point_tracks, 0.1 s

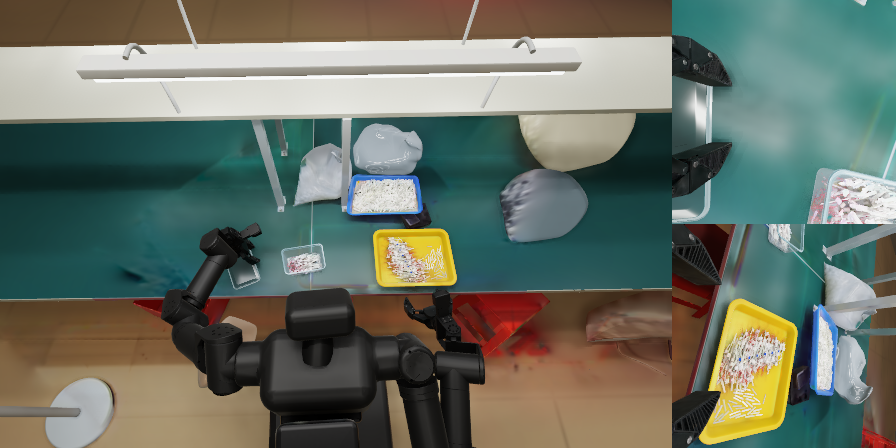R 301 243 1245, -20 -38 90, 97 -23 12, 108. L -354 133 1531, 29 34 90, 42 80 -44, 67. Camera 1414, 0 -48 -88
0: (436.4, 313.4, 1.137)
1: (403.9, 297.2, 1.237)
2: (437.7, 288.1, 1.252)
10: (240.0, 246.9, 1.424)
11: (258.0, 262.9, 1.512)
12: (251.7, 246.3, 1.550)

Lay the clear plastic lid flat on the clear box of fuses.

10: (235.4, 247.4, 1.425)
11: (254.2, 262.0, 1.517)
12: (246.0, 246.7, 1.552)
